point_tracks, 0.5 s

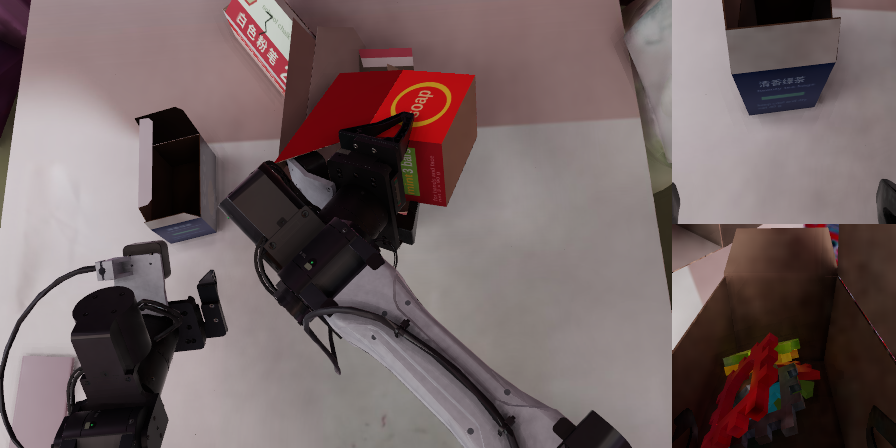R 74 -72 702, 54 -63 55, -18 -73 -66, 81. L -200 73 809, 0 -50 87, 99 -12 -7, 98. Camera 873, -10 -25 -96
0: (345.0, 228.6, 0.636)
1: (411.3, 192.3, 0.735)
2: (400.7, 114.9, 0.668)
10: (145.9, 351.0, 0.705)
11: (217.8, 279.3, 0.805)
12: (122.9, 290.5, 0.813)

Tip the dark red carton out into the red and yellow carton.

0: (329.2, 227.6, 0.639)
1: (416.4, 183.9, 0.716)
2: (377.1, 110.8, 0.669)
10: (143.1, 349.2, 0.698)
11: (215.2, 274.7, 0.796)
12: (118.9, 287.1, 0.804)
